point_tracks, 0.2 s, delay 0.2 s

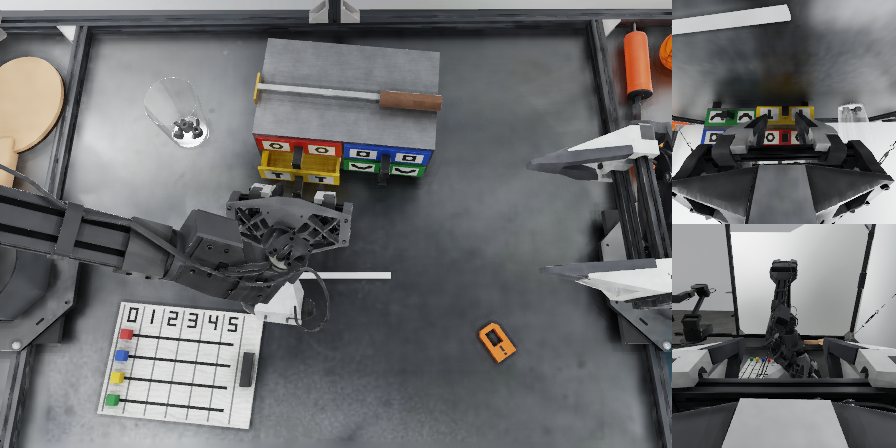R 175 -7 399, -100 0 -5, -2 -96 28, 81. L -48 -47 678, 11 -47 88, -99 -11 6, 46. Camera 688, -1 -29 -96
0: (691.5, 215.0, 0.405)
1: (559.1, 276.3, 0.385)
2: (542.0, 158.1, 0.413)
10: (284.2, 232.4, 0.573)
11: (277.8, 187.9, 0.680)
12: (325.1, 192.9, 0.676)

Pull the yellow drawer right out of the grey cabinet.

0: (691.4, 214.8, 0.405)
1: (559.0, 276.0, 0.385)
2: (541.8, 157.8, 0.413)
10: (284.0, 230.3, 0.583)
11: (276.2, 187.0, 0.690)
12: (322.3, 191.2, 0.687)
